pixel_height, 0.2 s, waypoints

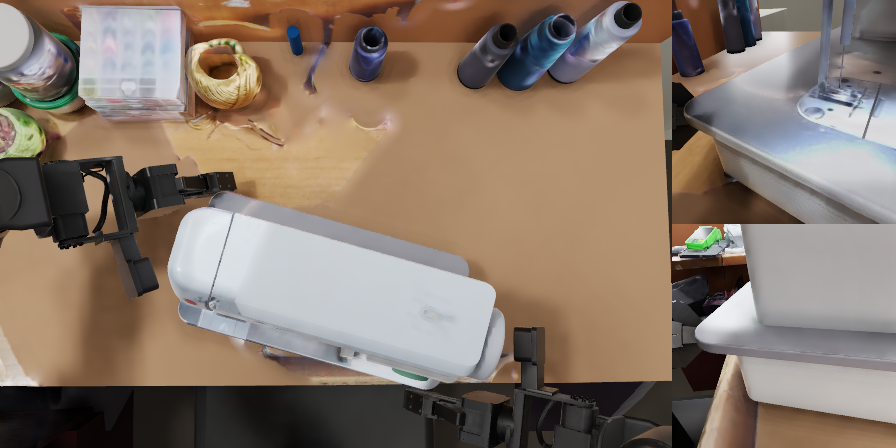R 141 795 -196, -82 57 9, 56 82 -8, 0. L -127 797 107, 80 57 21, -55 82 -12, 0. Camera 854, 4 100 6, 100 -4 0

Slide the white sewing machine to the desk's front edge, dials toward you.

R430373063507500498500 L232214049495506498500
